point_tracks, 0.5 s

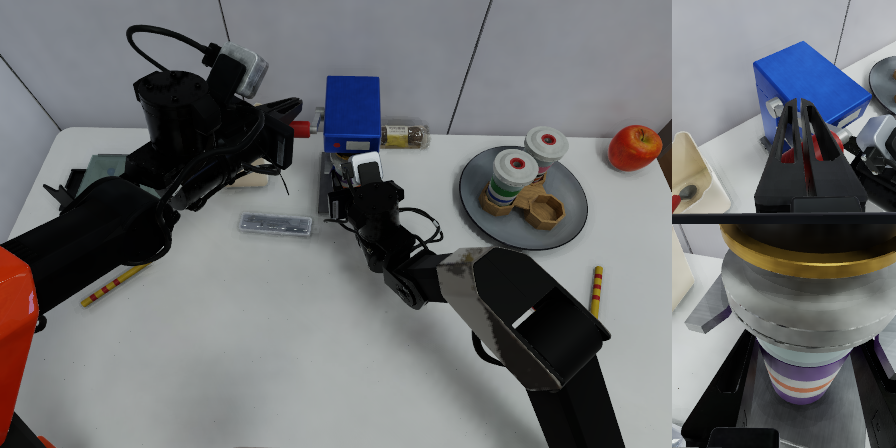R 25 -90 726, -24 -70 67, 97 -21 13, 52. L -52 -150 536, 57 -55 61, 81 51 -29, 3. Camera 656, 0 -50 -86
0: (370.9, 220.3, 0.645)
1: (330.0, 175.4, 0.721)
2: (370.8, 167.4, 0.730)
10: (225.6, 147.5, 0.464)
11: (302.1, 109.3, 0.533)
12: (287.9, 101.4, 0.540)

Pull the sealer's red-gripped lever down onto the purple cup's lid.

0: (368.8, 223.3, 0.650)
1: (325.2, 178.0, 0.724)
2: (373.0, 168.9, 0.734)
10: (232.0, 179.2, 0.491)
11: (303.9, 139.3, 0.561)
12: (290.9, 131.7, 0.567)
